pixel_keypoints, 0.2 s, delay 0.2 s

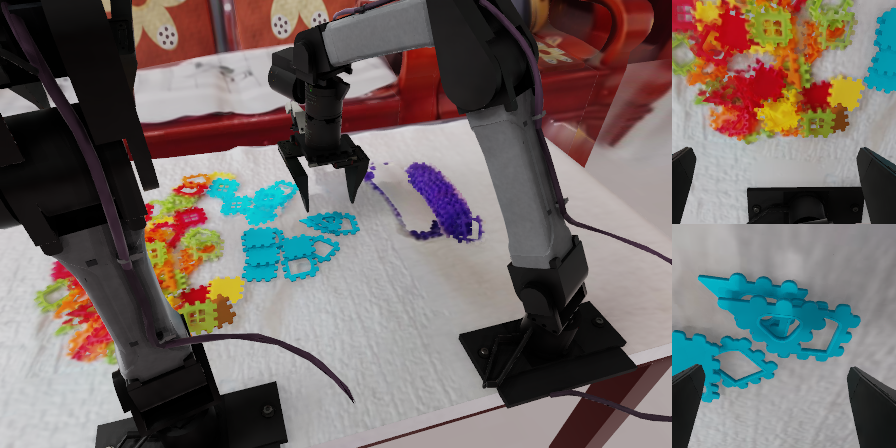R -13 -44 779, -5 75 66, 93 -20 30, 78. L -282 -145 520, -11 38 92, 96 -18 19, 87. Camera 529, 0 -76 -65

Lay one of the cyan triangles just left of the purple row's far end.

R491367505459454528519465482 L203183500
